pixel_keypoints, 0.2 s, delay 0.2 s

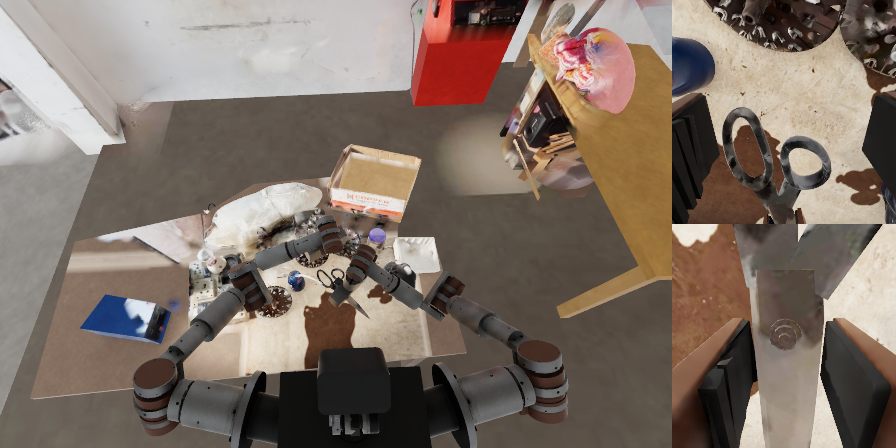R 33 258 1259, -8 39 92, 70 -63 33, 27. L -42 110 1259, -5 40 91, 86 -45 24, 60. Camera 1336, -2 -48 -88

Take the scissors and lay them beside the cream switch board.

R514577497509591502512587494 L490527499500537500479554498
